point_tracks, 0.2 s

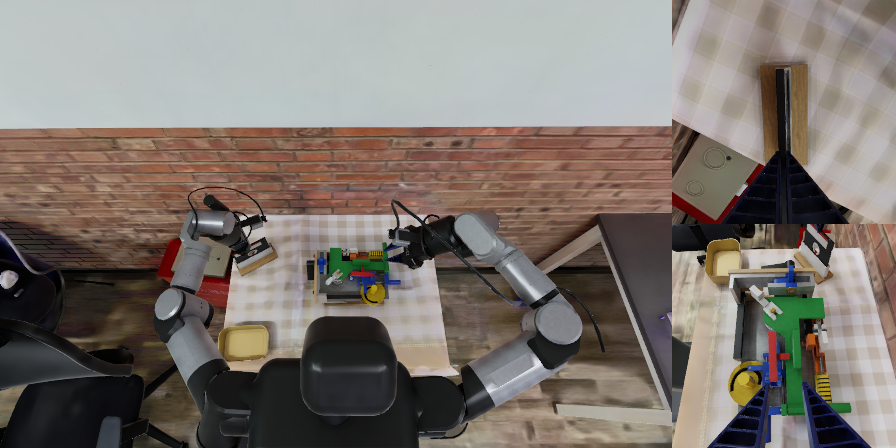R 151 91 1008, -70 31 64, -1 -90 43, 29. L -321 80 1246, 20 30 93, 50 79 -36, 6. Camera 1296, 0 -45 -89
0: (422.1, 243.7, 0.931)
1: (387.6, 262.6, 0.998)
2: (386.4, 247.0, 1.019)
10: (232.2, 237.4, 1.134)
11: (249.5, 248.9, 1.241)
12: (246.6, 243.1, 1.250)

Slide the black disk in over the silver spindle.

0: (422.0, 243.8, 0.931)
1: (387.6, 262.9, 0.998)
2: (386.4, 246.9, 1.019)
10: (231.9, 236.5, 1.126)
11: (249.0, 247.5, 1.235)
12: (246.8, 243.0, 1.242)
